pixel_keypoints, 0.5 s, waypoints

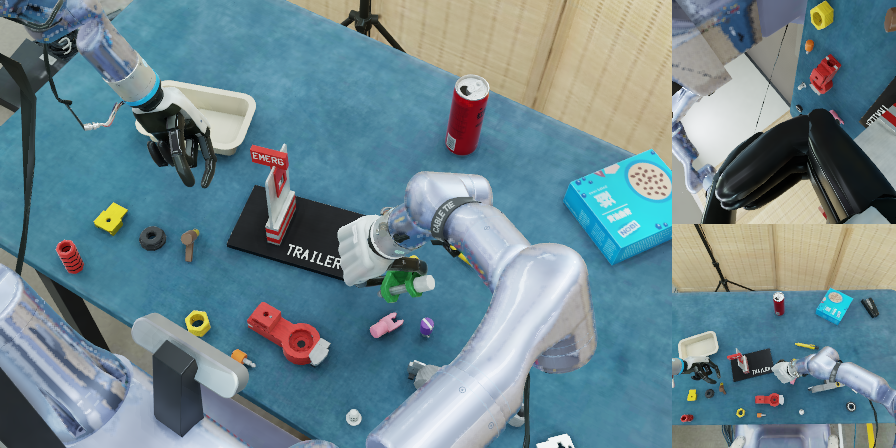R 96 70 1172, 62 53 58, -77 24 60, 51, tips -27 88 122, -43 127 141, -31 76 72, -48 78 65, -63 79 55. L -197 -59 1180, 49 86 -16, 33 -1 95, 34, tips 10 93 117, 31 120 140, 28 79 84, 44 75 72, 59 76 62. Camera 1135, 0 -55 -83

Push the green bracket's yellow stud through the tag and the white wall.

R431510444483569481470577450t500499501i500501500 L334444523393522491372493485t500499501i500503501
